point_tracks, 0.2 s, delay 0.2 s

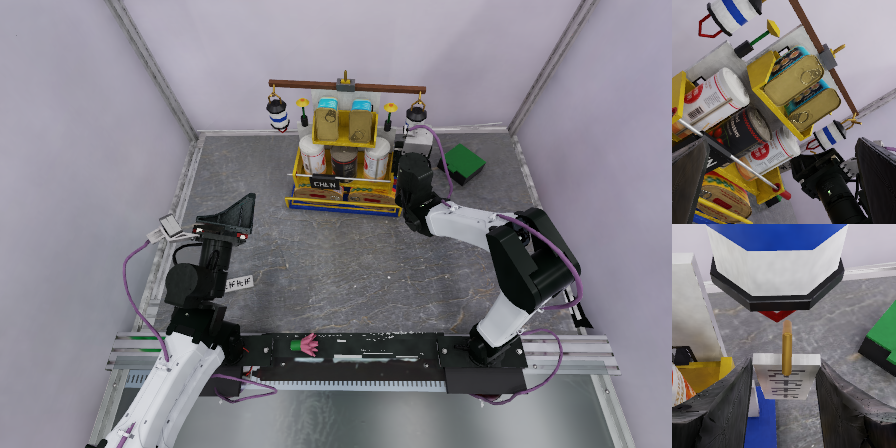R 197 -191 846, 18 -82 54, 98 12 -15, 34. L -195 -44 672, 10 -97 22, 44 -15 -89, 83. Camera 857, -3 -49 -87
0: (407.5, 186.6, 0.782)
1: (400.0, 151.3, 0.850)
2: (420.6, 153.1, 0.842)
10: (233.8, 260.0, 0.646)
11: (248.1, 197.7, 0.626)
12: (239.2, 208.2, 0.718)

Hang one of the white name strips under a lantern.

0: (409.5, 183.9, 0.777)
1: (405.9, 148.4, 0.841)
2: (413.6, 148.9, 0.839)
